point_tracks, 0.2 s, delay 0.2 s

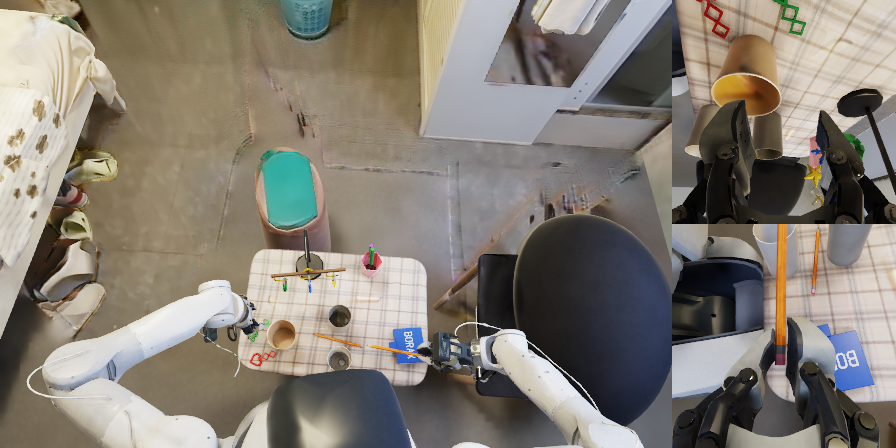R 232 366 1205, -88 16 44, 13 -83 55, 7. L -239 278 1267, 20 35 92, -26 -88 39, 51. Camera 1433, 2 -42 -91
0: (462.8, 354.1, 1.152)
1: (419.2, 360.0, 1.198)
2: (419.4, 350.2, 1.213)
10: (237.9, 312.2, 1.157)
11: (252.4, 307.3, 1.281)
12: (256.9, 330.6, 1.253)

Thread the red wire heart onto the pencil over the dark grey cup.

0: (462.9, 354.2, 1.152)
1: (419.2, 358.7, 1.200)
2: (419.4, 351.6, 1.211)
10: (241.9, 327.9, 1.178)
11: (252.0, 322.0, 1.303)
12: (257.4, 346.7, 1.273)
